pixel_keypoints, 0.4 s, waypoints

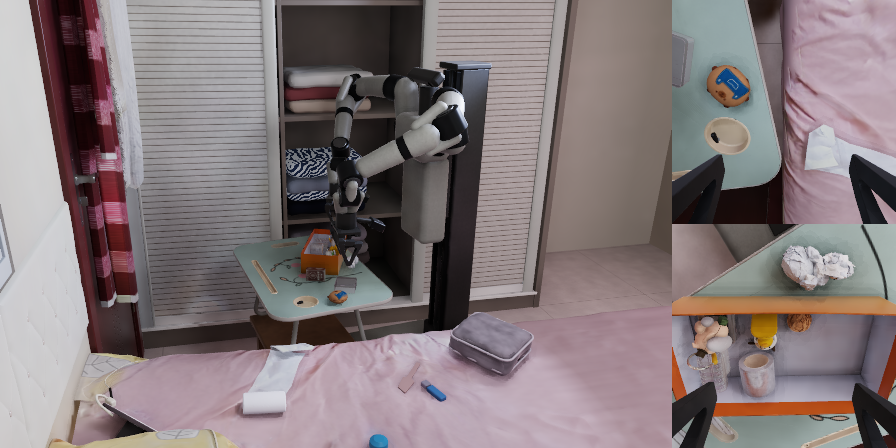R 4 -12 2077, -1 95 30, -14 29 -95, 85. L 27 91 1699, -1 94 34, 21 33 -92, 79. Camera 851, 0 -94 -34

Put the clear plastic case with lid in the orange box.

R504484434504530436501545426 L510488500513559498506537502
